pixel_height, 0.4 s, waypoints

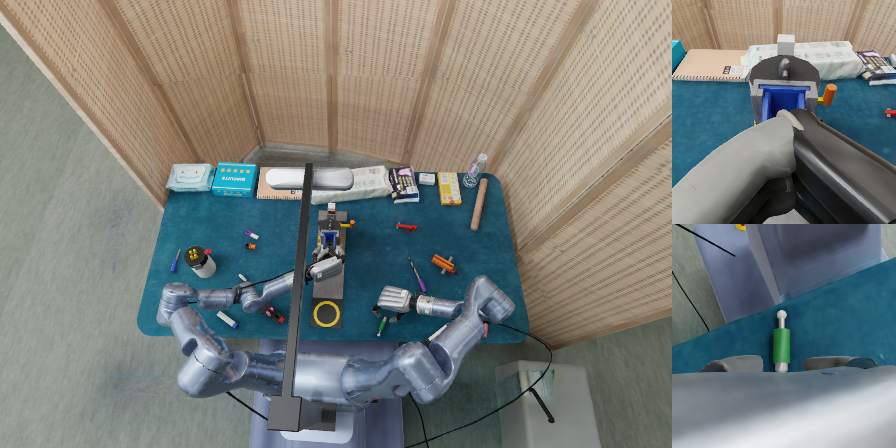R 169 1275 298, -21 87 -45, -91 0 41, 32, tips -10 100 121, -23 124 146, -29 85 92, -45 83 82, -60 78 70. L -22 1130 492, 4 49 87, 100 -3 -3, 54, tips -1 87 124, 15 131 146, 19 65 66, 34 65 59, 50 71 53. Camera 1322, 0 89 46, 100 0 0

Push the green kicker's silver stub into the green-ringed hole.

R382326010499499500498t500500500 L329249191500500500507t500501499i500500500l500500500
